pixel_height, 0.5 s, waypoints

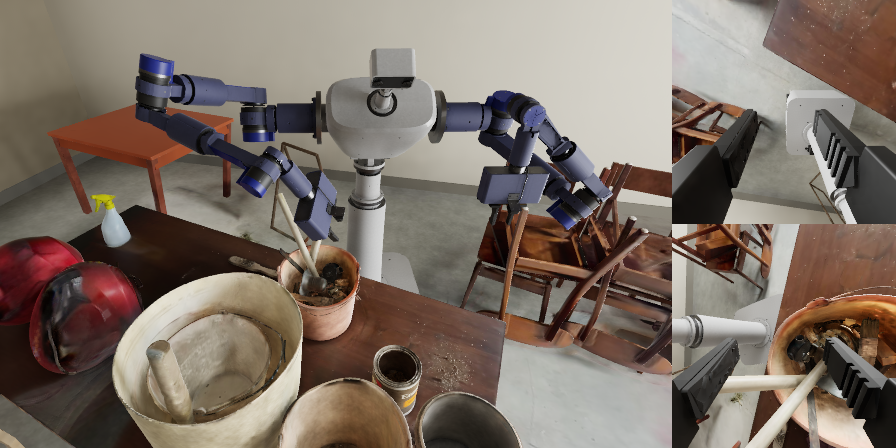R 0 555 792, 45 84 29, -17 40 -90, 55. L 443 545 816, 0 100 0, -100 0 -2, 36. Base. Camera 862, 0 56 83, 100 0 0

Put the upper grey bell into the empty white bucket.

R324240285482496526499 L501220317500500500499 B500500500
